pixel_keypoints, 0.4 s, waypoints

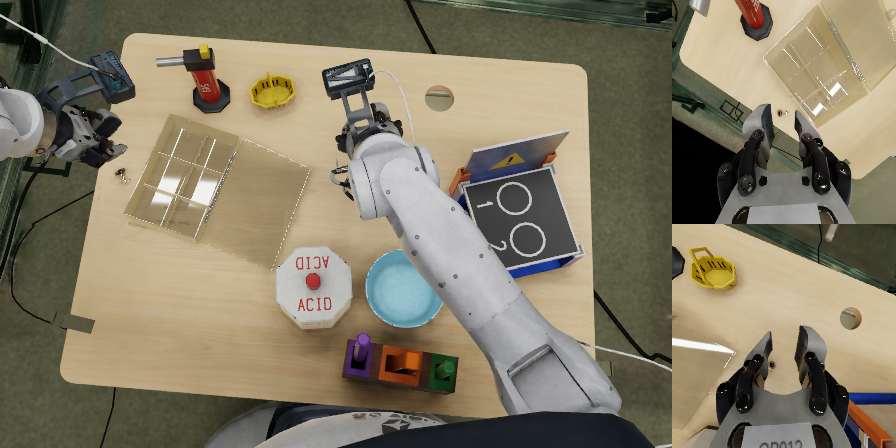R 42 -157 1046, -12 -44 89, 97 -26 0, 32. L -321 -120 987, 40 1 92, 55 80 -24, 27. Camera 1030, 0 -29 -96

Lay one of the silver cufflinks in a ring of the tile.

R553400503514374500542338494 L219361500291398499274357501
